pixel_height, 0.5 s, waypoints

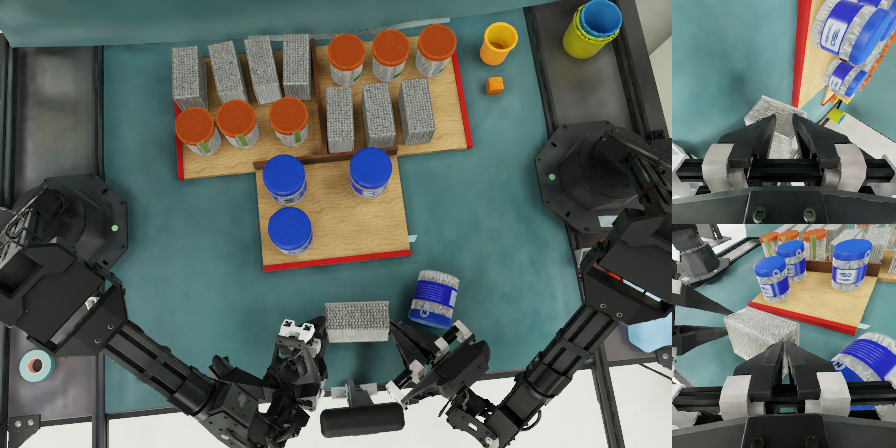R 83 843 18, -64 31 70, 76 16 63, 0. L -33 848 16, 32 63 71, -8 -73 68, 18. Camera 930, -1 98 21, 100 1 0

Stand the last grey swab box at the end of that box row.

R386329057505502504500 L326334065504502497499
